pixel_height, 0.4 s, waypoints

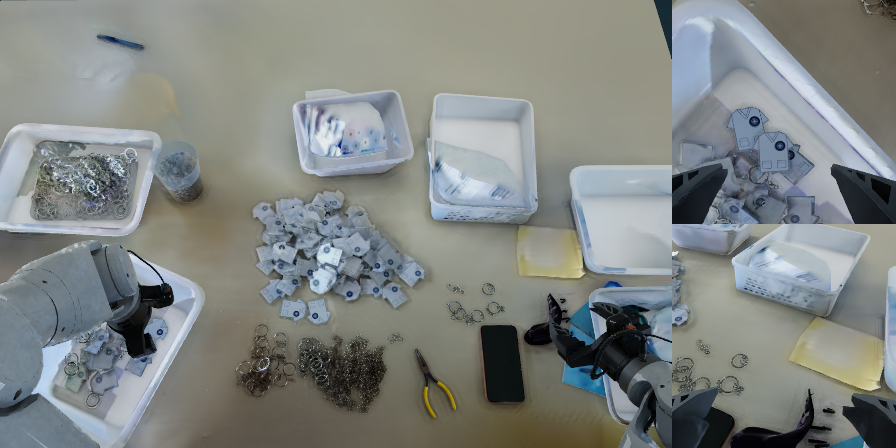R 420 1041 306, -28 59 76, 93 -1 36, 79. L -341 1059 292, 0 100 -1, 35 -1 -94, 63. Camera 1190, 0 91 43, 100 0 0

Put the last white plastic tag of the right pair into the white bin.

L155318174501491500501
